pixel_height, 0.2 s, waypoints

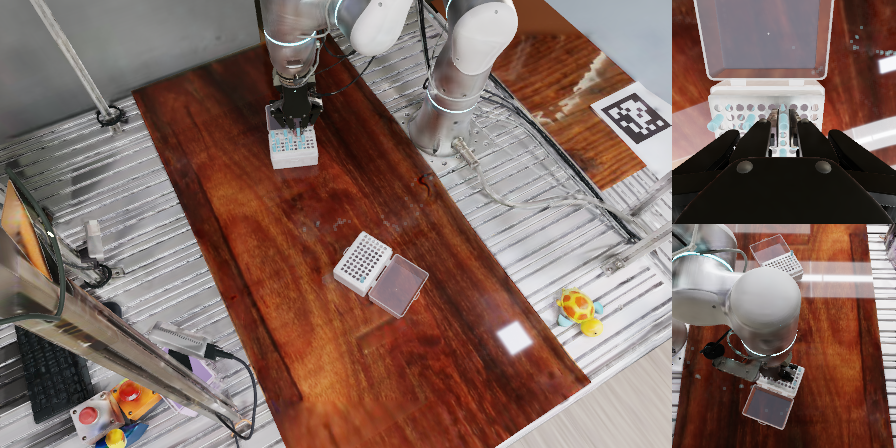R -73 927 730, 0 100 0, 99 0 15, 9. Camera 1001, 2 89 45, 100 -2 0

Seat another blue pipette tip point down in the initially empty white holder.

R298131074500500500514
